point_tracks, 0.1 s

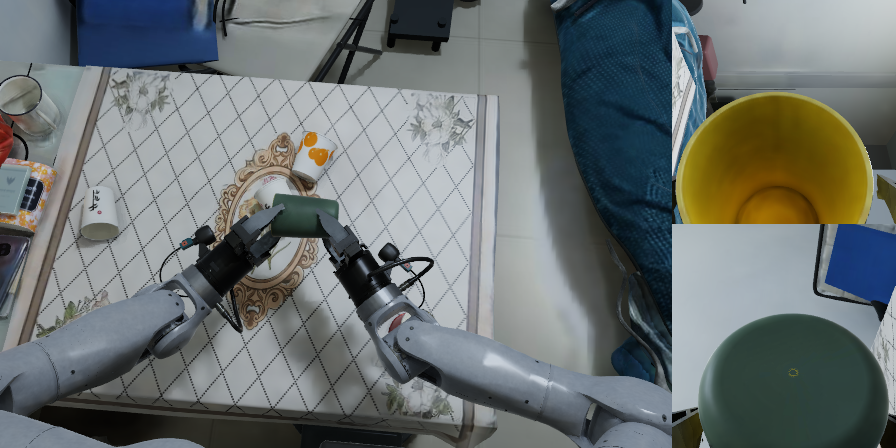R -24 -3 943, -57 -77 29, 1 35 94, 64. L -86 -6 941, 74 -63 23, 0 -34 -94, 82. Camera 1095, 0 -34 -94
0: (364.3, 280.0, 0.909)
1: (320.5, 212.5, 0.904)
2: (322.0, 230.6, 0.983)
10: (226.2, 268.1, 0.914)
11: (280.9, 209.3, 0.893)
12: (286.2, 230.6, 0.989)

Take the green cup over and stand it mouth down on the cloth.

0: (364.3, 280.0, 0.909)
1: (320.5, 213.8, 0.909)
2: (321.9, 229.5, 0.978)
10: (209.1, 280.1, 0.908)
11: (263.8, 220.9, 0.887)
12: (270.6, 241.6, 0.983)
